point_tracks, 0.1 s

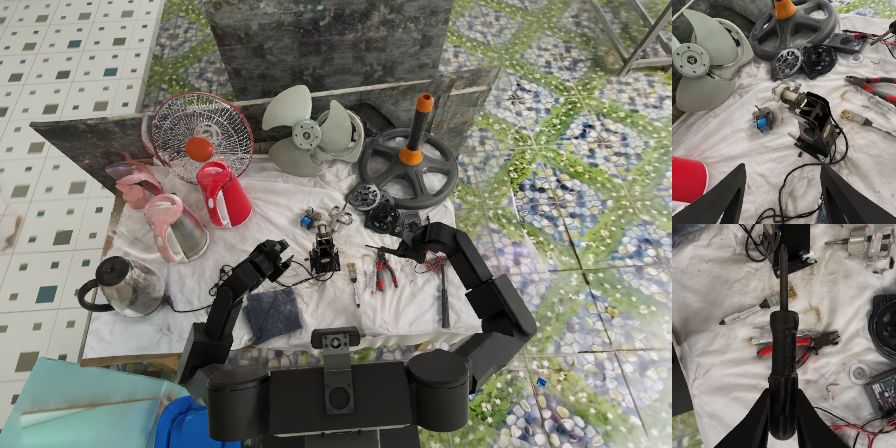R 201 89 1283, -49 32 81, 26 -83 49, 17. L -149 77 1185, 48 -35 81, 67 74 -7, 52. Camera 1385, -1 -49 -87
0: (425.5, 241.3, 1.185)
1: (398.9, 257.5, 1.273)
2: (401.1, 247.2, 1.292)
10: (258.7, 268.7, 1.088)
11: (292.8, 259.7, 1.183)
12: (276.5, 241.3, 1.188)

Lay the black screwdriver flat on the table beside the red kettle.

0: (418.1, 235.0, 1.170)
1: (393.0, 250.7, 1.262)
2: (393.7, 244.9, 1.271)
10: (262.6, 264.4, 1.089)
11: (296.6, 259.1, 1.184)
12: (282.0, 239.1, 1.190)
